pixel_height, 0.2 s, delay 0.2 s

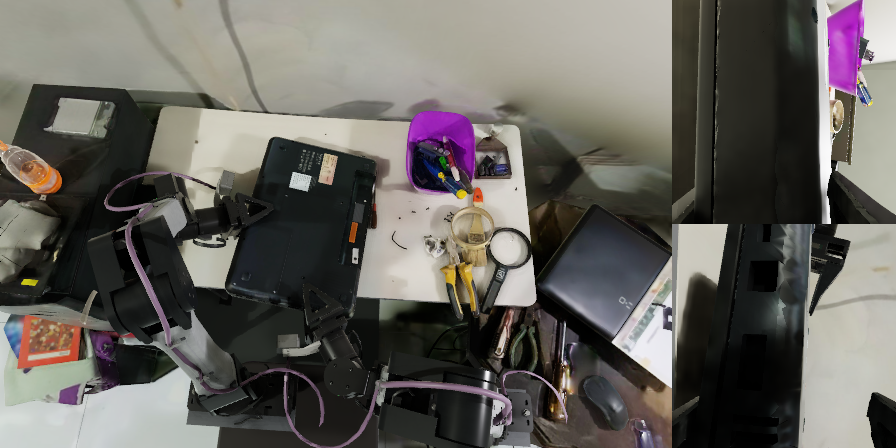R -46 809 130, -48 15 86, 8 -98 21, 80. L -148 829 315, 86 40 32, 41 -91 3, 53. Camera 1003, 1 94 33, 100 -1 0

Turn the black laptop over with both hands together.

R314305155485497500509 L267206211512504485460
